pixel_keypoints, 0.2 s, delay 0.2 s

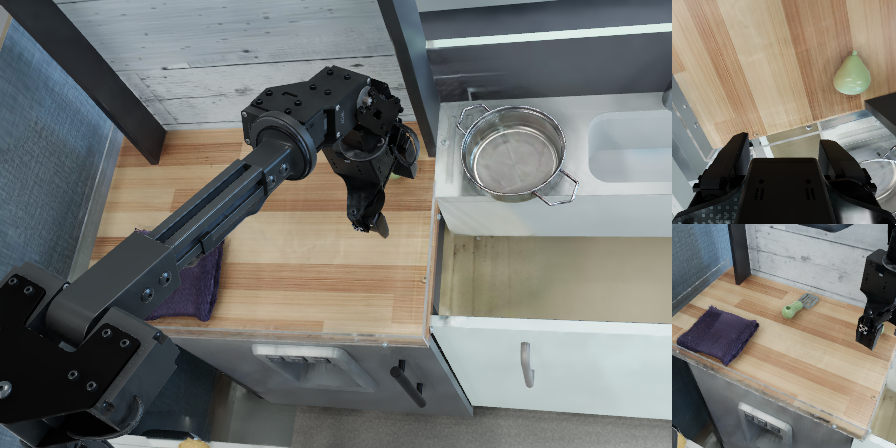R 48 -25 681, 27 43 86, 40 -86 30, 56. Camera 686, -27 -41 -87

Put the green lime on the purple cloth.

R508278546535446535548335544
